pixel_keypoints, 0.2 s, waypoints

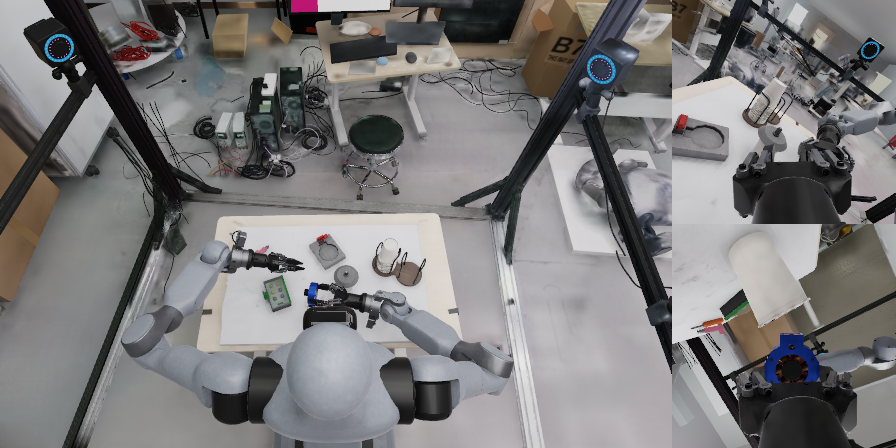R -84 242 1380, -98 -17 9, -16 49 -86, 76. L -126 149 1402, 95 16 28, 21 36 -91, 39. Camera 1459, 0 -54 -84

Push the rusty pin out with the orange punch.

R507615499475600488472614512 L425546521457563538455552528
